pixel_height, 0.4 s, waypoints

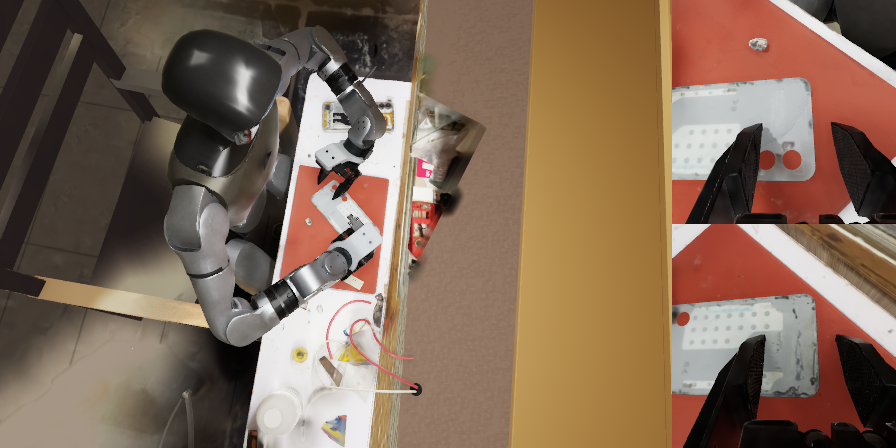R 64 1007 258, 48 70 53, 62 16 -77, 46. L -16 1008 374, -49 69 -53, -62 14 77, 45. Camera 1024, 0 96 28, 100 0 0

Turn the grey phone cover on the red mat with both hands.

R361237016500500500499 L329191015500500501499
